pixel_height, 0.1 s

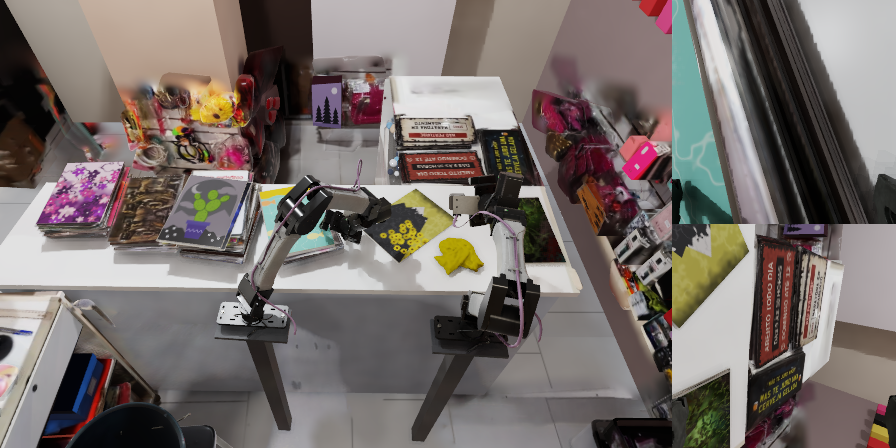R 394 917 872, -16 52 84, -9 -86 51, 90. L -8 1127 910, -49 78 39, 84 55 -3, 89. Camera 1178, 0 77 64, 100 0 0

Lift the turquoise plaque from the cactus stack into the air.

R472195261500500500500 L337235033502501498501
